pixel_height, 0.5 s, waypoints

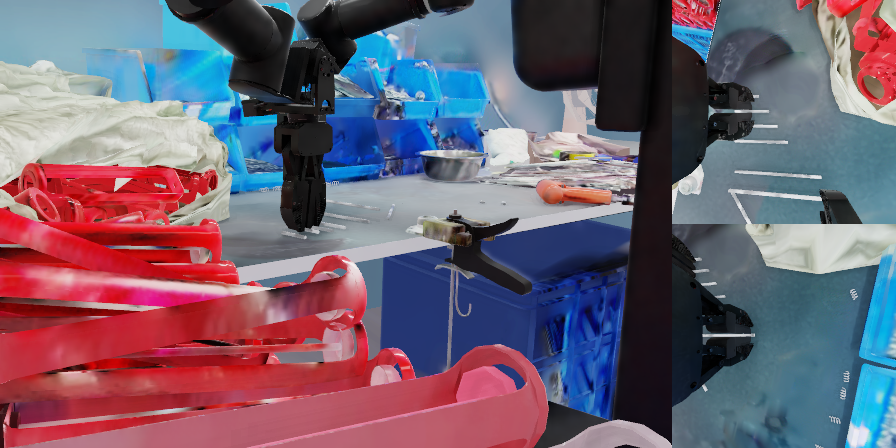R -64 205 1280, 0 100 -1, 65 1 76, 5. L -51 222 1064, 0 100 0, 65 0 76, 5. Camera 239, 0 21 98, 100 -1 0

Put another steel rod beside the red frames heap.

R303191034500500500495 L304205047499500499515
